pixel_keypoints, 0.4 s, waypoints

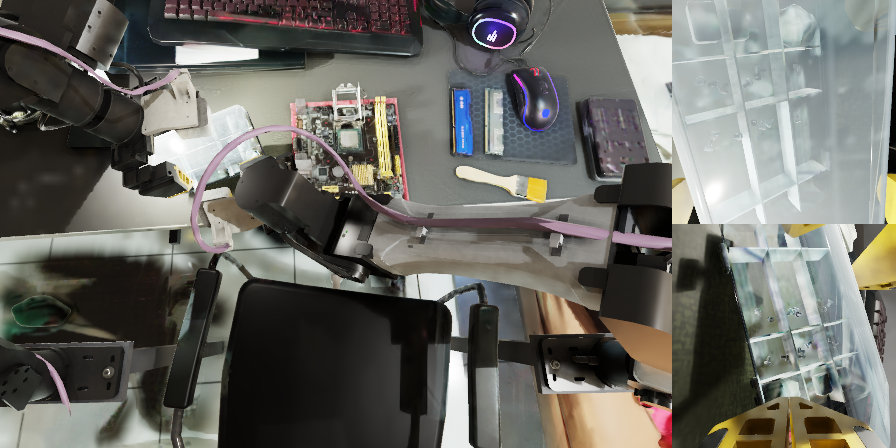R -125 -77 524, -59 -48 65, -11 -75 -65, 0. L -224 -107 520, 37 19 91, 18 94 -27, 94. Camera 559, 1 -28 -96

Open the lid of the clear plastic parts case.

R456475501416429499413412499 L270334502350438504347353497
